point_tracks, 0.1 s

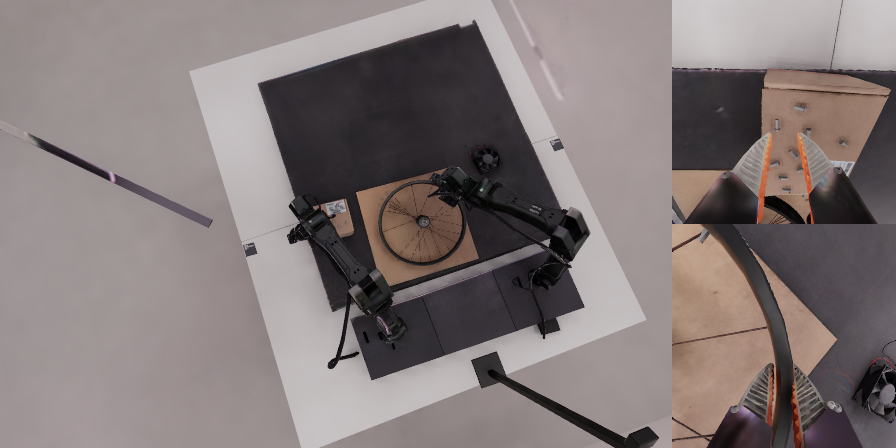R 391 -130 1243, -13 -20 97, 51 -85 -10, 14. L -68 31 1188, -3 13 99, -34 -94 11, 22. Camera 1303, 0 -19 -98
0: (459.9, 191.5, 1.126)
1: (441.3, 192.1, 1.244)
2: (446.4, 184.0, 1.241)
10: (315.5, 229.1, 1.069)
11: (314.4, 227.3, 1.191)
12: (318.4, 238.7, 1.186)

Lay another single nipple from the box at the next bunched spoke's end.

0: (459.4, 191.3, 1.125)
1: (441.1, 191.4, 1.243)
2: (445.5, 184.4, 1.240)
10: (314.9, 229.3, 1.091)
11: (314.9, 229.1, 1.213)
12: (319.1, 240.4, 1.206)
